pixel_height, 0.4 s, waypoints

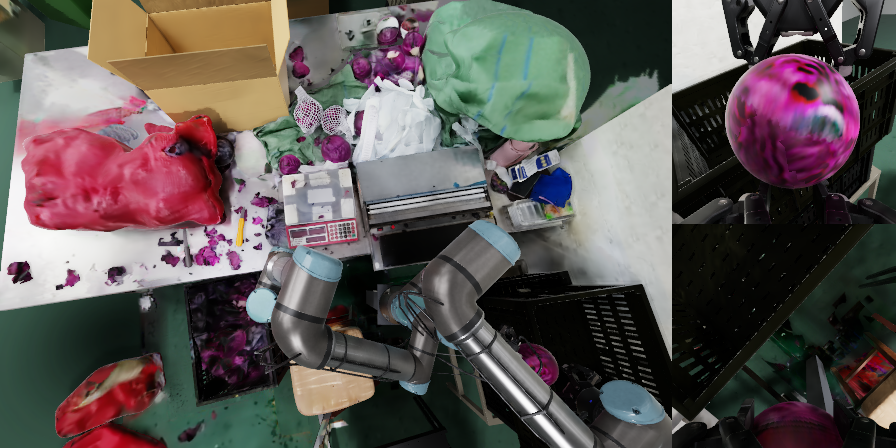R 598 860 -251, -9 97 22, -63 11 -77, 71. L 521 898 -192, 77 58 -27, -45 20 -87, 40. Camera 1198, -1 98 22, 100 1 0

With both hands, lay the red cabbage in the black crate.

R550376336500500501499 L513351300500500500499
